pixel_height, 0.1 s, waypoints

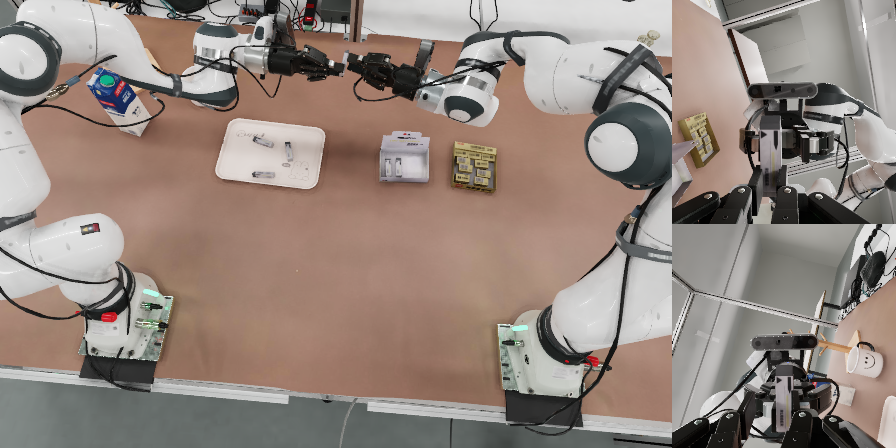R 56 773 776, -93 -4 37, 6 96 27, 35. L 21 788 768, 98 0 -21, -5 -97 -25, 15. Camera 1085, 2 91 41, 100 -2 0

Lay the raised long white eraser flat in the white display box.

R350061305498501500501 L339070298500501499485
